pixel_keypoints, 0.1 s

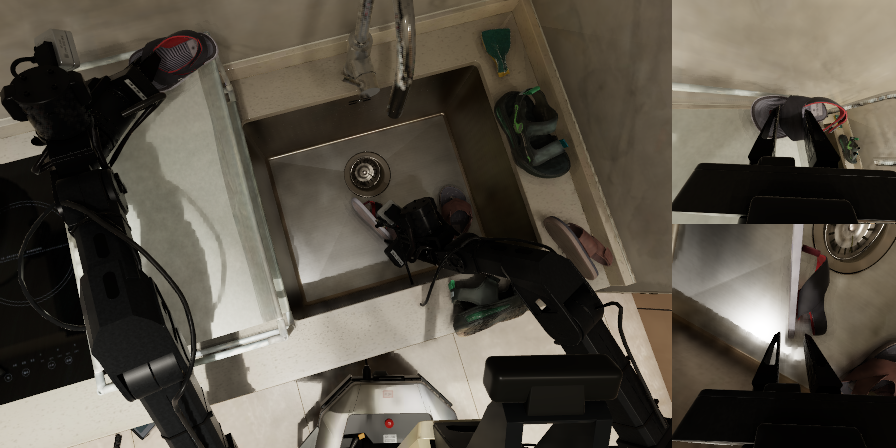R 129 30 1005, -35 -11 93, 71 -68 19, 28. L -263 -224 620, 23 -81 54, 85 -9 -51, 29. Camera 1054, 3 -15 -99

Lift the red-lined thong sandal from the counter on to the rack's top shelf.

R583531509548530508562509508 L270350508319259518310265495
